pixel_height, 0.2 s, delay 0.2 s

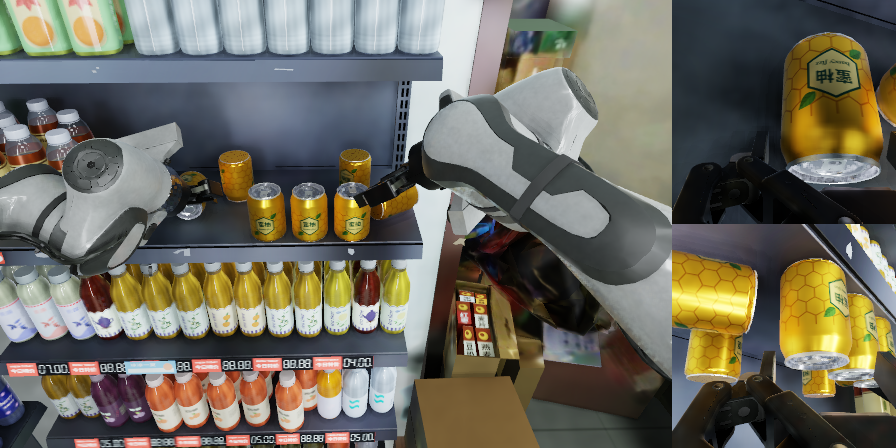R 63 370 628, -60 65 48, -63 0 -78, 75. L -285 452 719, 1 64 77, 96 -22 16, 89. Camera 474, 0 57 82, 100 0 0

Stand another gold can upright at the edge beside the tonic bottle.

R373192104500500500501 L192200026503500498500
